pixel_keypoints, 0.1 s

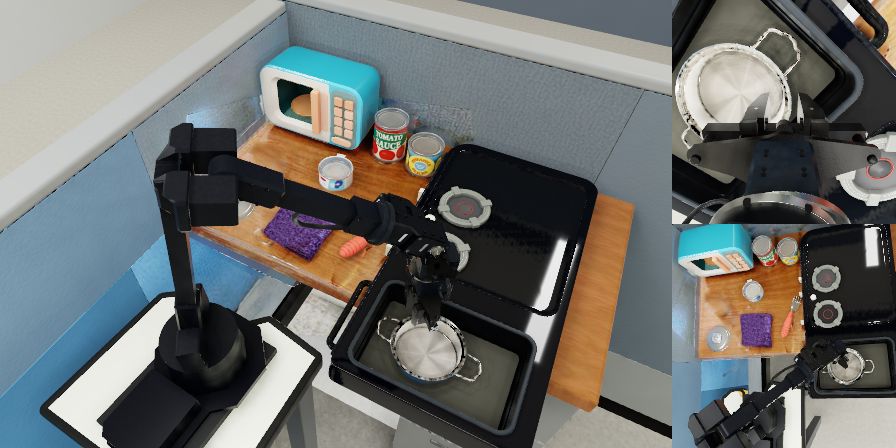R 115 120 691, 1 67 74, -22 -73 65, 23. Camera 656, 0 -66 -75

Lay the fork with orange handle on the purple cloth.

R586509481584622474568568493
